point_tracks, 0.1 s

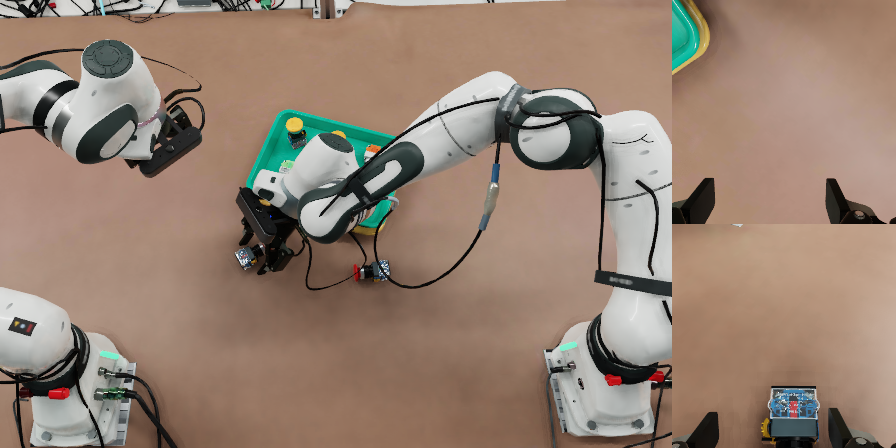R -185 76 1229, -54 65 54, -53 -76 38, 80. L -348 -147 1128, -7 25 97, -77 61 -21, 79. Camera 1168, -2 -43 -90
0: (278.1, 223.1, 1.165)
1: (262.9, 276.5, 1.210)
2: (241.1, 241.1, 1.248)
10: (148.6, 126.1, 1.012)
11: (143.0, 165.4, 1.117)
12: (184.0, 136.8, 1.138)

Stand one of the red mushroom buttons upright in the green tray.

0: (274.4, 223.9, 1.181)
1: (258.6, 276.2, 1.226)
2: (238.1, 241.0, 1.264)
10: (148.4, 126.3, 1.012)
11: (142.9, 165.6, 1.117)
12: (184.0, 136.9, 1.138)
